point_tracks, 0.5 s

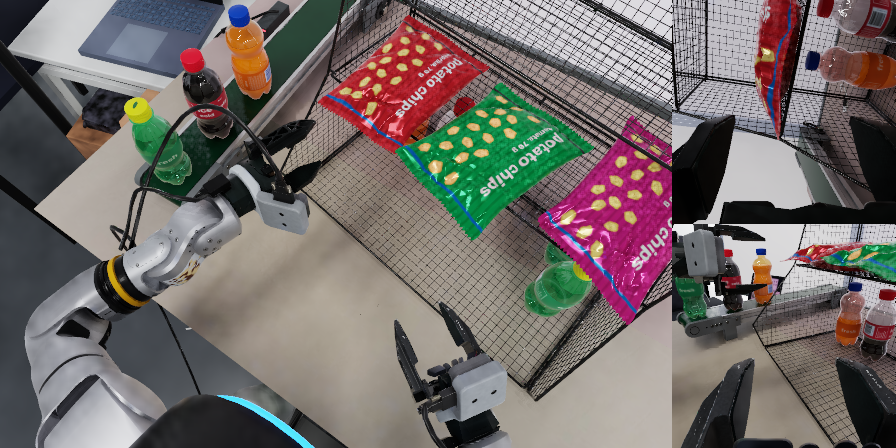R 99 110 508, -37 -84 41, 93 -33 17, 53. L -32 -98 565, 75 -56 34, 6 57 82, 68. Camera 684, 0 -44 -90
0: (474.2, 427.4, 0.459)
1: (393.4, 331.7, 0.502)
2: (450.3, 308.6, 0.514)
10: (232.5, 198.7, 0.525)
11: (314.6, 170.5, 0.601)
12: (306.9, 121.0, 0.529)

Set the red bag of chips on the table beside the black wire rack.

0: (474.0, 427.4, 0.459)
1: (393.1, 331.8, 0.502)
2: (450.6, 308.5, 0.514)
10: (238.9, 184.0, 0.519)
11: (320.2, 158.9, 0.598)
12: (320.2, 111.9, 0.523)
